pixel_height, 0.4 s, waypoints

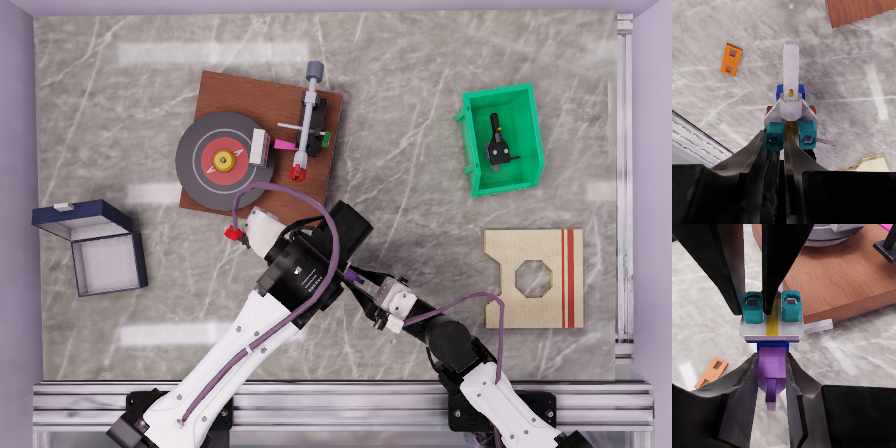R 18 759 -89, -85 13 51, 51 2 86, 20. L -21 721 -79, -7 100 -1, 51 5 86, 13. Camera 856, -1 100 0, 100 1 0

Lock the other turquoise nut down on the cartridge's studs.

R350275098501499501480 L325273134500500501515
